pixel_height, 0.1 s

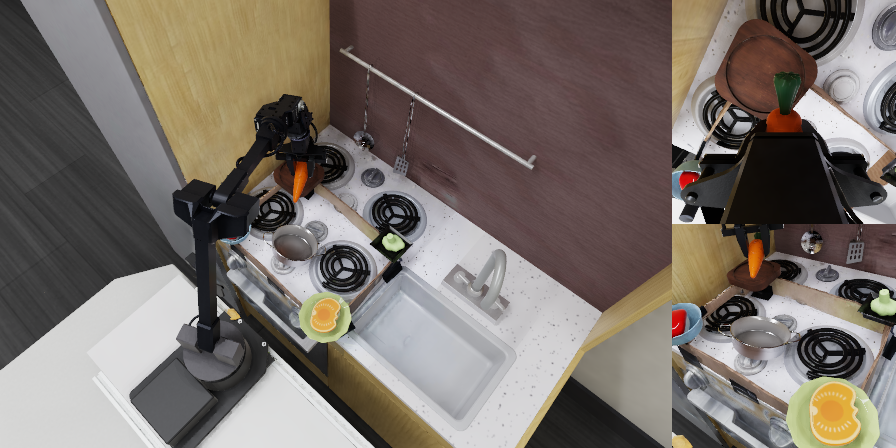R -62 767 583, 3 99 -10, 99 -4 -13, 26. Camera 946, 1 86 51, 100 -1 0

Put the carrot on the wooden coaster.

R299160167497500504489
